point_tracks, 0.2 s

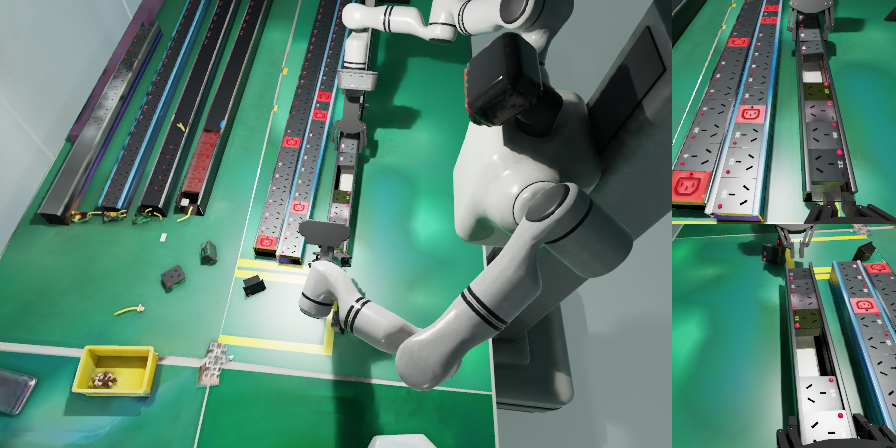R 34 -215 1223, -7 91 42, -99 -10 7, 61. L -5 72 1052, 7 -13 99, 99 11 -6, 12. Camera 1014, 0 -51 -86
0: (352.0, 102.0, 1.173)
1: (363.1, 147.7, 1.220)
2: (333.9, 145.0, 1.225)
10: (329.5, 265.7, 0.934)
11: (340.6, 255.1, 1.051)
12: (327.2, 253.5, 1.053)

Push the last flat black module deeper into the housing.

0: (352.7, 92.5, 1.159)
1: (363.9, 139.1, 1.205)
2: (334.1, 136.3, 1.211)
10: (327.5, 266.9, 0.895)
11: (347.7, 257.0, 1.012)
12: (316.5, 253.6, 1.016)
